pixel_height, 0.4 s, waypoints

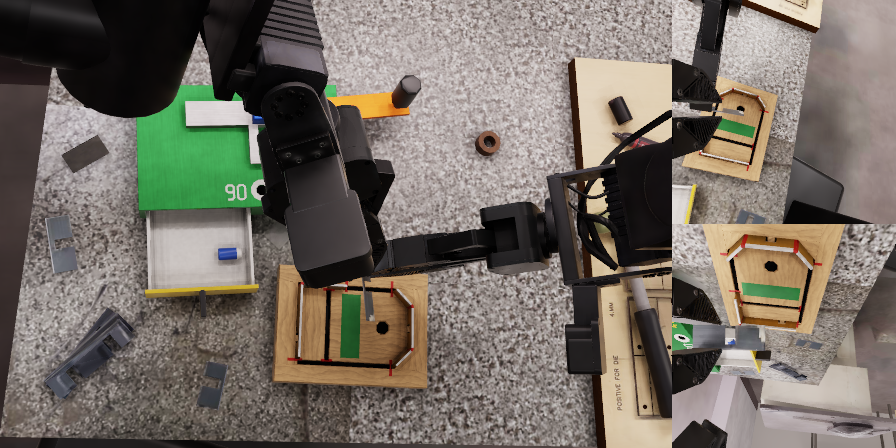R 178 772 155, -84 54 -7, -54 -84 -8, 22. L 140 691 141, 37 87 -34, -92 29 -25, 12. Camera 866, 17 96 24, 98 -18 0

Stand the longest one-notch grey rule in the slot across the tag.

R342245103496505521489 L321260162515514498501
